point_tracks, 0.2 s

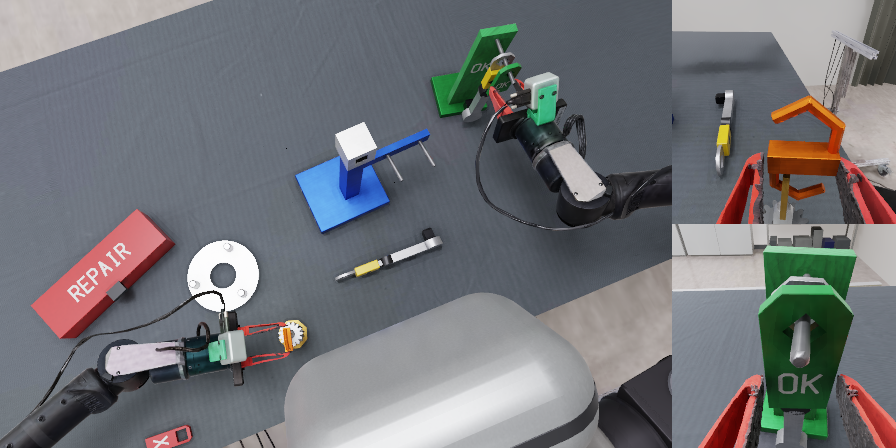R 280 -225 782, -28 -83 48, 95 -30 5, 35. L -84 183 743, 97 -11 21, 16 96 -25, 36. Camera 919, 0 -22 -97
0: (540.2, 142.2, 0.724)
1: (489.2, 93.0, 0.781)
2: (520.1, 83.7, 0.783)
10: (204.2, 353.3, 0.717)
11: (285.1, 358.6, 0.736)
12: (280.4, 322.6, 0.750)

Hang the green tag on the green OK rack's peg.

0: (540.0, 142.0, 0.724)
1: (484.1, 94.3, 0.781)
2: (525.3, 82.0, 0.784)
10: (204.2, 353.3, 0.717)
11: (283.6, 347.0, 0.740)
12: (281.9, 334.1, 0.745)
